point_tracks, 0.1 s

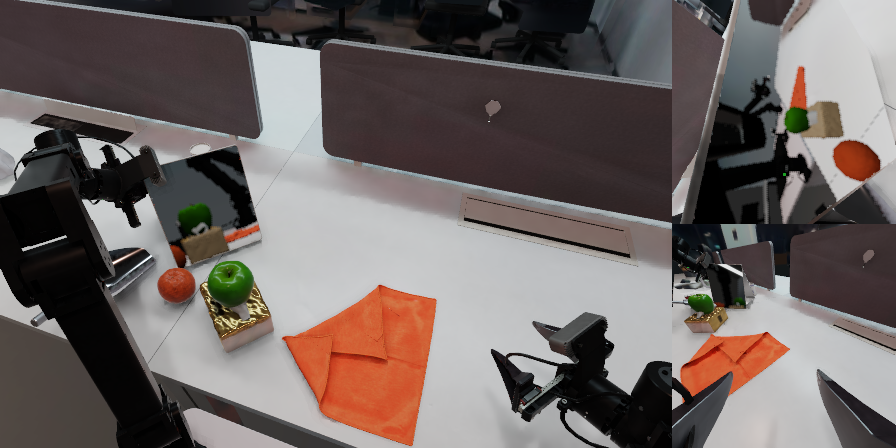R 271 175 581, -50 -42 76, 86 -36 36, 87. L -388 -75 827, 35 -3 94, 39 91 -11, 3. Camera 697, 0 -69 -73
0: (601.7, 404.5, 0.490)
1: (493.8, 359.9, 0.562)
2: (543.9, 325.7, 0.600)
10: (99.6, 184.9, 0.715)
11: (153.4, 193.1, 0.826)
12: (149.7, 183.4, 0.829)

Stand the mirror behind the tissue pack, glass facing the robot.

0: (601.7, 404.4, 0.490)
1: (493.6, 360.1, 0.562)
2: (544.1, 325.5, 0.600)
10: (97.2, 181.3, 0.708)
11: (152.5, 187.9, 0.819)
12: (149.2, 179.2, 0.820)
